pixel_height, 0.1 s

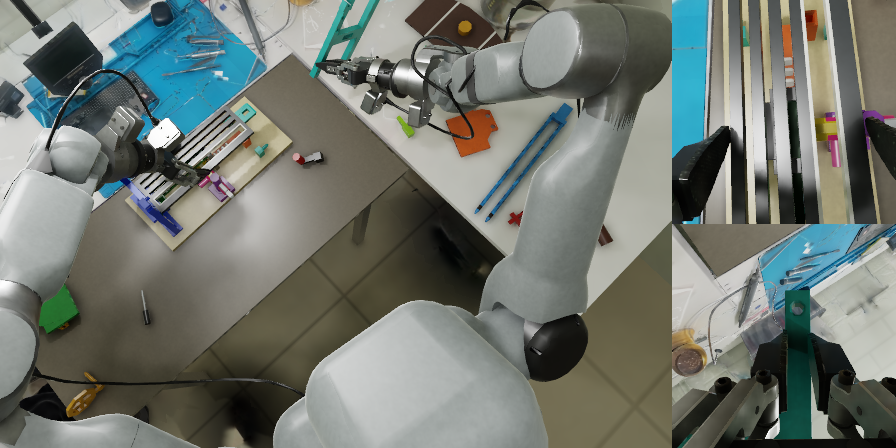R -27 934 585, -81 41 42, -58 -55 -60, 16. L -280 970 400, 35 87 35, 71 0 -71, 84. Camera 1074, 0 96 26, 100 0 0

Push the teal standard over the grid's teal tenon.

R315071130515469499484 L194158103500500500459
